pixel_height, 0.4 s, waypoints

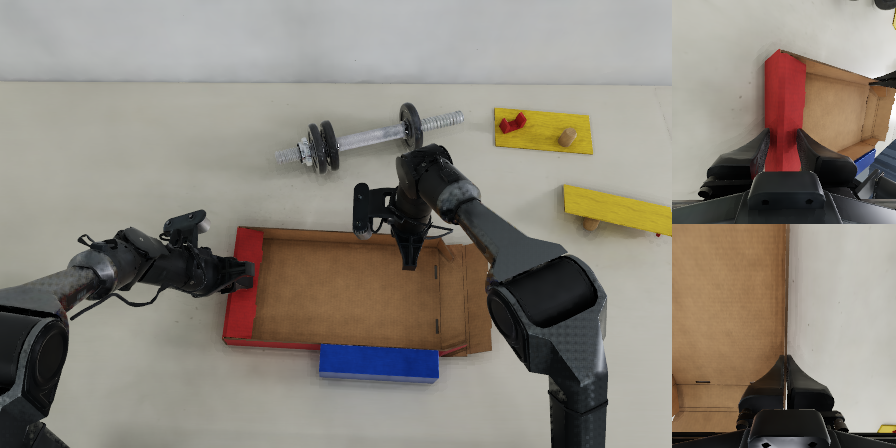R 125 871 380, 1 100 0, 5 0 100, 3. L -151 868 298, 49 86 15, 87 -49 -5, 36. Camera 909, 1 91 42, 100 -1 0

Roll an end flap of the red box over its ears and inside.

R402236040500500501497 L239279040498501533498
